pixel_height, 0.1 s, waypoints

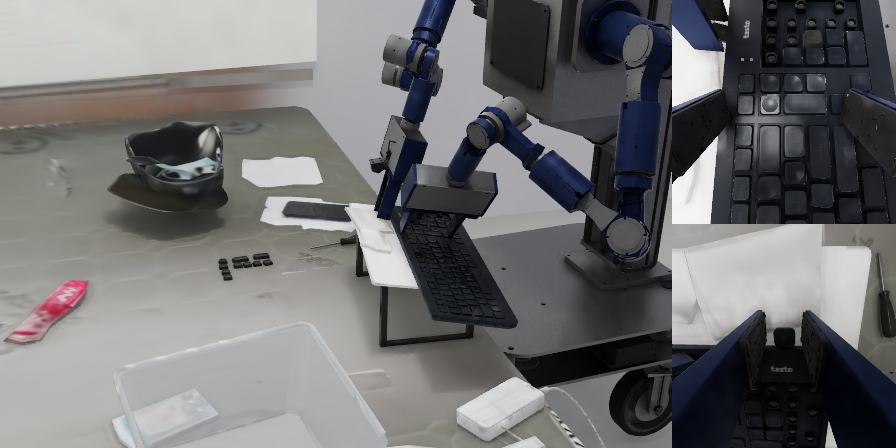R 94 752 1725, -27 96 -6, -12 3 99, 27. L 174 756 1650, -21 81 55, 98 17 13, 86. Camera 914, 0 41 91, 100 0 0

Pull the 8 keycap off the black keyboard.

R383211159501501499473 L428228156500500500500
